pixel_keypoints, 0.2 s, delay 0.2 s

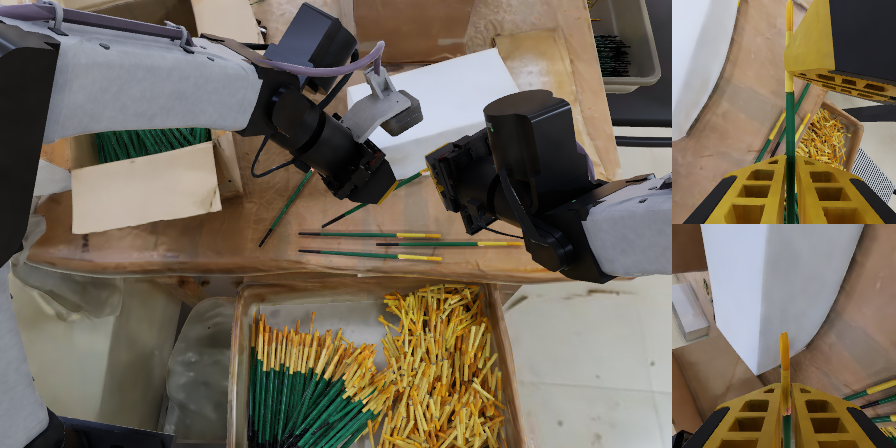R 125 -69 611, -36 -29 89, 39 82 43, 4. L 58 -46 604, 67 38 64, 40 54 -74, 4. Camera 651, -7 -41 -91

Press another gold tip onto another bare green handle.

R665451500597397495607436505 L479368497553446499546434494
